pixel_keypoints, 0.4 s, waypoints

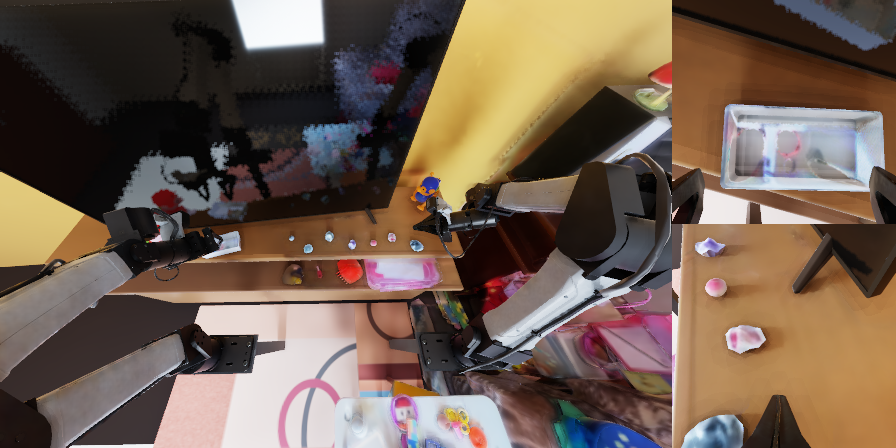R 265 11 609, -80 17 58, 21 -83 52, 0. L -395 65 562, -3 -1 100, 92 -38 3, 94. Camera 576, -1 -52 -85

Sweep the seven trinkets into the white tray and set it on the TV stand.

R624495500 L339537554389516541352536544
